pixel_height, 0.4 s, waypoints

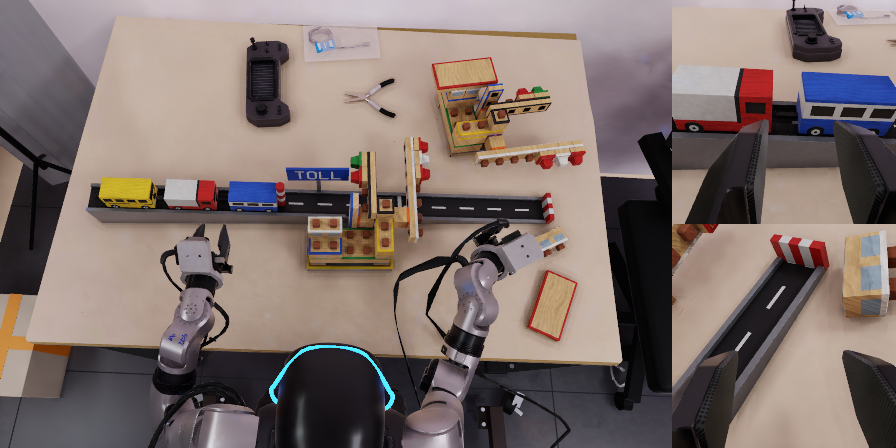R 333 912 305, 58 50 65, 53 37 -76, 55. L -223 840 296, 3 26 97, 100 0 -3, 35. Camera 985, 0 94 34, 100 0 0

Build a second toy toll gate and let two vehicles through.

R536243064474526458501 L213230144500500500501
